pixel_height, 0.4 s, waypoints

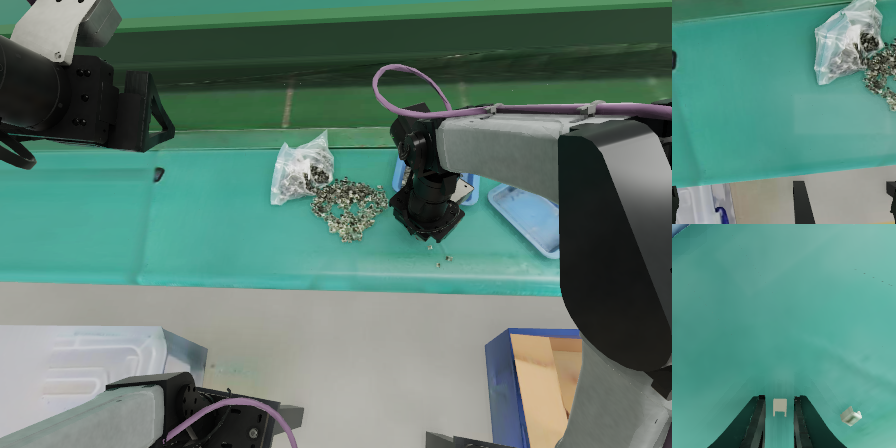R 106 546 272, 0 100 0, 70 0 -72, 12. L -243 242 256, 5 88 48, 99 2 -15, 90. Camera 559, -7 88 47, 100 8 0

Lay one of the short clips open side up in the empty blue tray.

R419234011499500500488
